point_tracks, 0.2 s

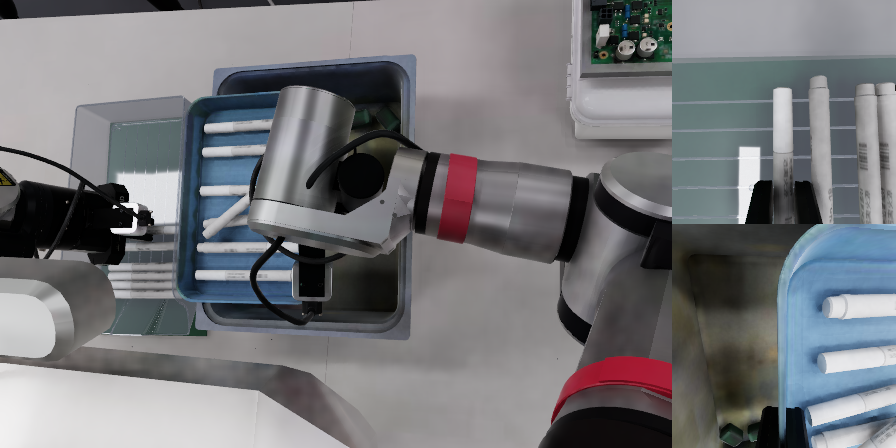R -21 -12 742, 3 14 99, -100 -2 3, 2. L -300 9 948, 63 12 76, -1 99 -15, 12. Camera 856, -26 -14 -96
0: (311.7, 195.7, 0.623)
1: (327.8, 214.5, 0.741)
2: (309.4, 214.2, 0.742)
10: (67.7, 219.7, 0.856)
11: (142.0, 239.9, 0.946)
12: (143.2, 219.3, 0.950)

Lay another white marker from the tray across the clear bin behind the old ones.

0: (311.9, 196.1, 0.623)
1: (326.9, 214.7, 0.741)
2: (310.4, 214.5, 0.742)
10: (67.7, 217.1, 0.855)
11: (142.5, 235.0, 0.945)
12: (143.4, 217.9, 0.948)
